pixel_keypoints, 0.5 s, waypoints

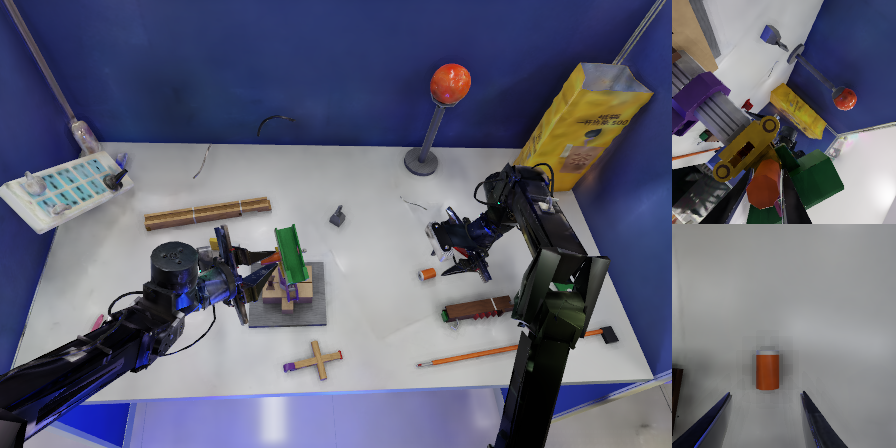R 216 81 929, -54 58 61, -31 -81 50, 45. L -113 61 772, 69 -30 66, -15 -95 -27, 16. Camera 853, 8 -54 -84

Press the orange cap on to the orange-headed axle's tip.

R635525528601594525587551527 L373594500433545503435562498
